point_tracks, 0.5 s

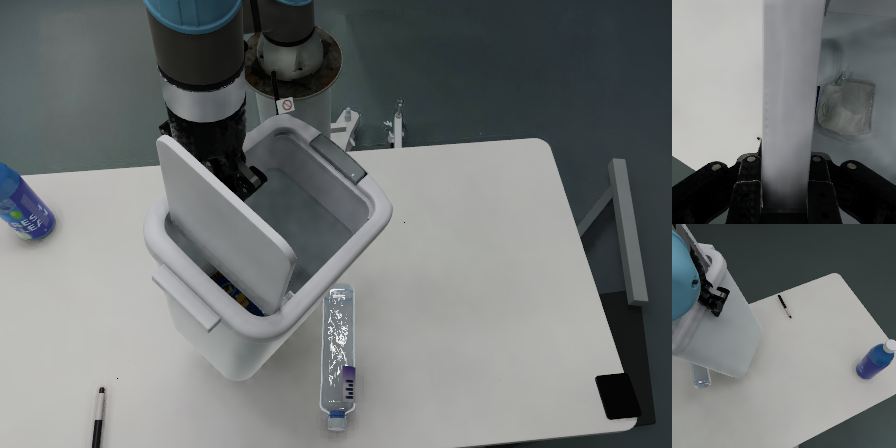R -140 -33 676, -11 53 84, 79 56 -26, 26. Camera 979, 1 -46 -89
0: (209.5, 128.0, 0.576)
1: (203.7, 185.7, 0.682)
2: (231.9, 206.7, 0.671)

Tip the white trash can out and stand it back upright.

0: (361.5, 126.9, 0.569)
1: (313.9, 194.8, 0.658)
2: (330.0, 195.8, 0.666)
